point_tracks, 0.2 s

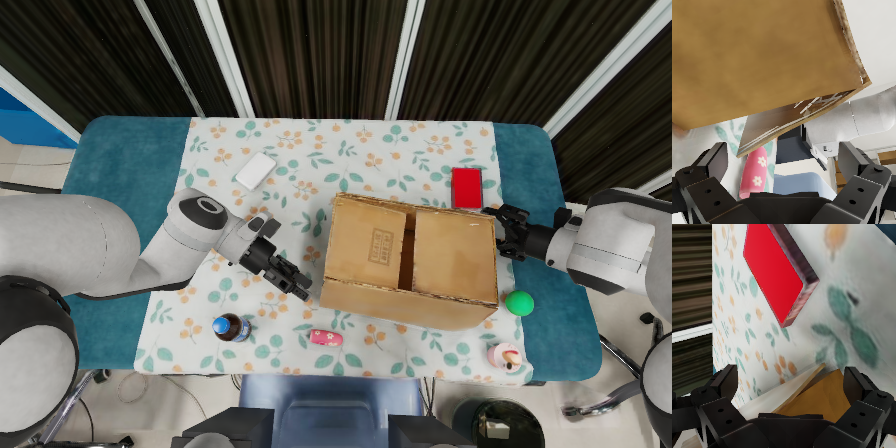R 371 4 833, -63 -28 72, 31 76 57, 85. L -62 145 736, 80 59 10, 5 10 -99, 85. Camera 848, 0 -36 -93
0: (537.0, 241.3, 0.746)
1: (484.4, 209.2, 0.803)
2: (486.8, 241.2, 0.863)
10: (262.5, 258.3, 0.723)
11: (306.8, 297.7, 0.683)
12: (308.5, 283.5, 0.788)

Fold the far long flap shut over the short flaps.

0: (524.4, 237.9, 0.767)
1: (474.1, 206.5, 0.824)
2: (477.2, 238.1, 0.884)
10: (262.5, 258.3, 0.723)
11: (306.9, 297.8, 0.683)
12: (308.4, 283.4, 0.788)
